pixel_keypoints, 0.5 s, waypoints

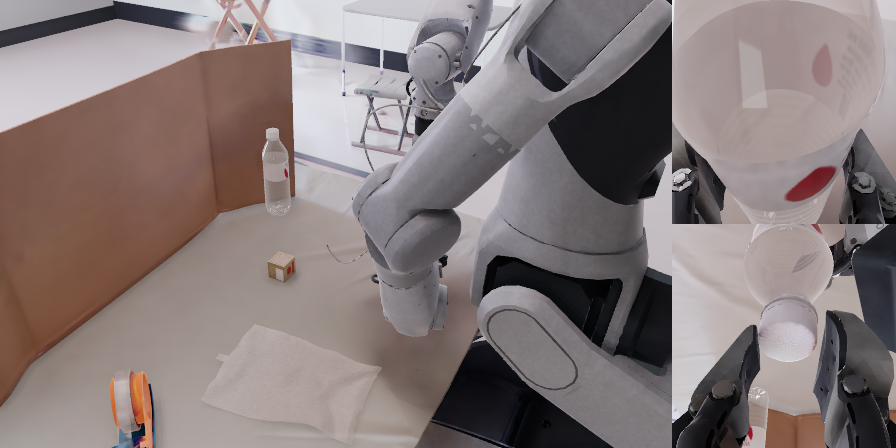R 171 -73 1126, 0 85 53, -53 45 -72, 32. L 175 39 1211, 16 -40 90, 99 9 -14, 69. Camera 779, 0 -85 -53

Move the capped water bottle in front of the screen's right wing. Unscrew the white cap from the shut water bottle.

R595352497590435488588442507 L582569500595530503571526498
